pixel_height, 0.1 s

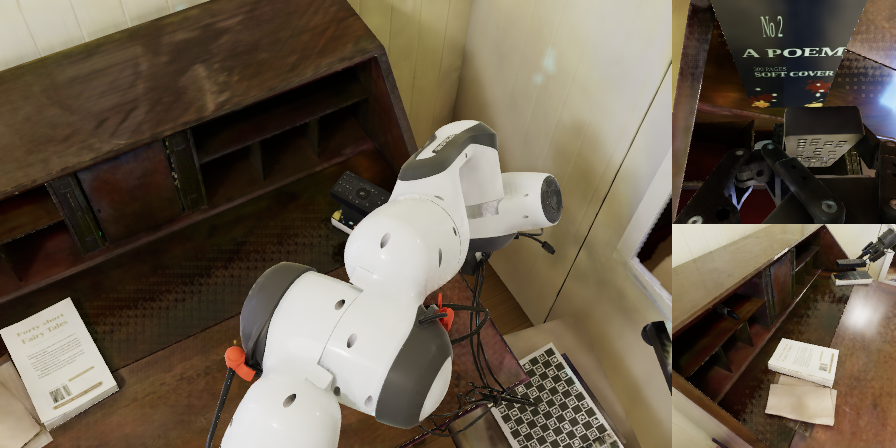R 98 1100 771, -60 68 42, -57 0 -82, 59. Camera 1198, 0 83 56, 100 0 0

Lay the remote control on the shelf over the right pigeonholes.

R369205119498517499460
